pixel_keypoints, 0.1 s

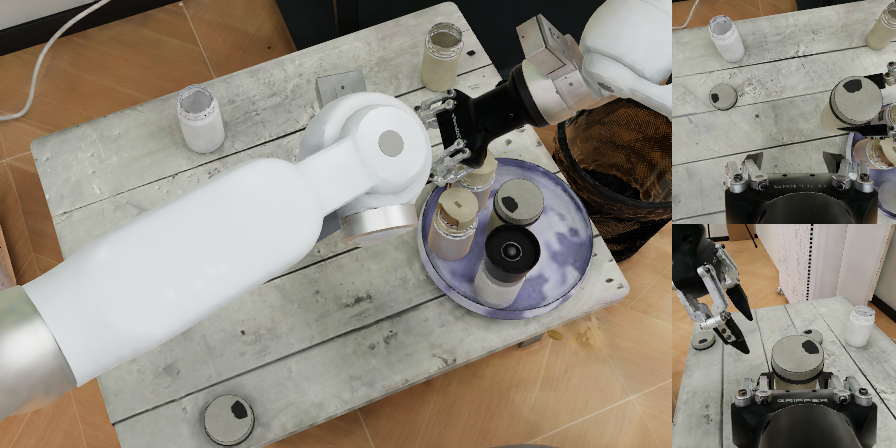R 57 -66 945, -81 37 46, -14 -88 45, 51. L 1 -6 898, -8 13 99, 97 -20 11, 73. Camera 1265, 0 -46 -89

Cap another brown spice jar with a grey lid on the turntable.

R661325479567409490563376470 L506485498538494499452522498
